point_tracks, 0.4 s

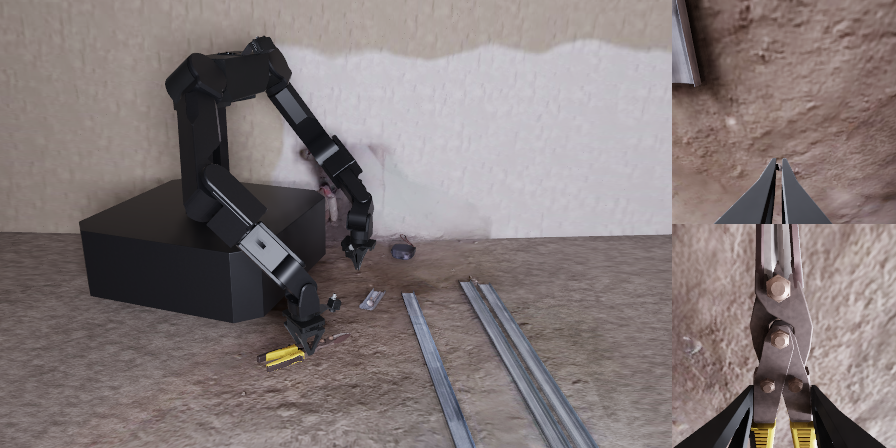R -75 304 1527, 5 92 38, 55 29 -78, 43. L 71 139 2019, -2 93 38, -94 -15 30, 5. Camera 878, 0 -94 -34
0: (302.4, 304.3, 1.481)
1: (299.4, 340.9, 1.552)
2: (312.5, 352.3, 1.503)
10: (359.2, 232.6, 1.974)
11: (354.2, 265.7, 2.023)
12: (361.3, 266.9, 2.016)

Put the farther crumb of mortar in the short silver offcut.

0: (302.4, 304.3, 1.482)
1: (303.7, 344.8, 1.535)
2: (307.9, 348.4, 1.520)
10: (367.2, 235.6, 1.932)
11: (361.9, 270.8, 1.970)
12: (367.9, 271.8, 1.963)
